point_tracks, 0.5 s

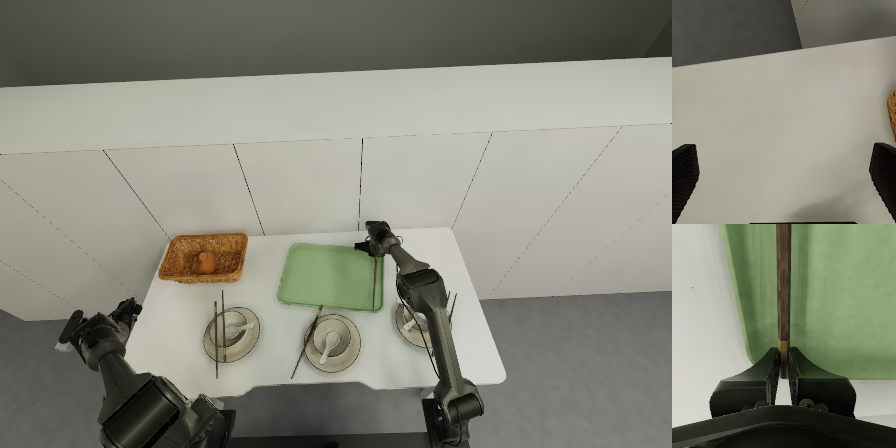R 156 116 1151, 8 43 90, -99 -7 12, 7. L -565 291 794, -36 32 87, 20 -89 41, 99. Camera 987, -3 -65 -76
0: (377.8, 242.6, 1.043)
1: (380.0, 254.5, 1.149)
2: (372.8, 253.9, 1.153)
10: (109.8, 333.4, 0.689)
11: (134.2, 310.9, 0.819)
12: (111.9, 357.6, 0.770)

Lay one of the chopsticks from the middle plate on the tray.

0: (377.8, 240.9, 1.048)
1: (378.4, 252.9, 1.155)
2: (373.2, 252.5, 1.157)
10: (109.8, 333.4, 0.689)
11: (134.3, 310.9, 0.819)
12: (111.9, 357.6, 0.770)
